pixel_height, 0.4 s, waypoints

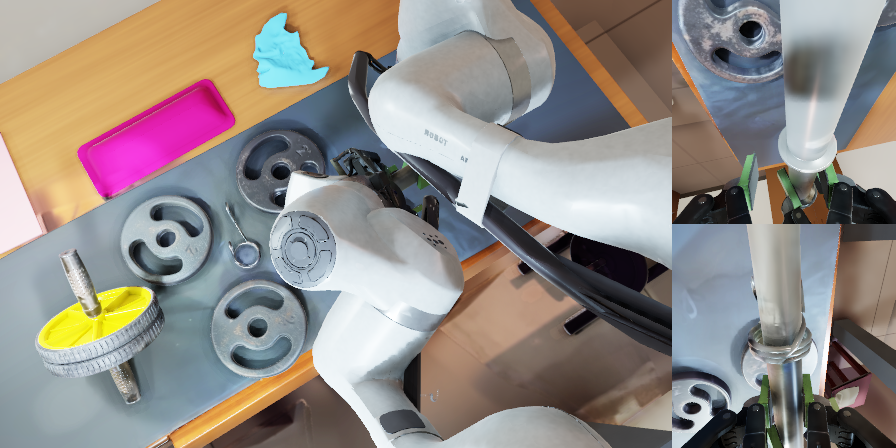R 116 841 300, 3 96 -27, 51 -24 -83, 28. L 88 837 267, 34 84 42, -53 -19 82, 57. Camera 1005, 0 97 26, 100 0 0

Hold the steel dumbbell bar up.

R420170164500500500472 L399183157500499500501
